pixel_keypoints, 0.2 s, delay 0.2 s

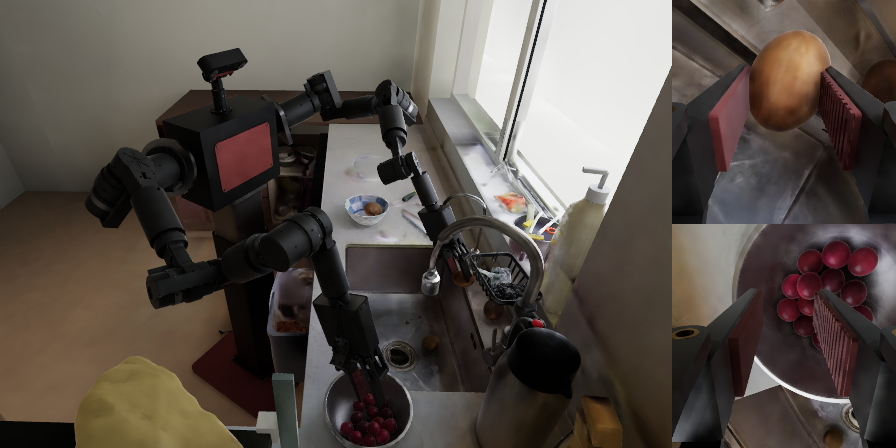R 64 322 760, 27 89 36, -78 -2 63, 31. L 360 147 1164, 43 87 24, 50 -1 -87, 38. Camera 824, 0 -82 -57

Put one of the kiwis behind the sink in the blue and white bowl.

R518680500546762498522749502 L603522492626578492619569491
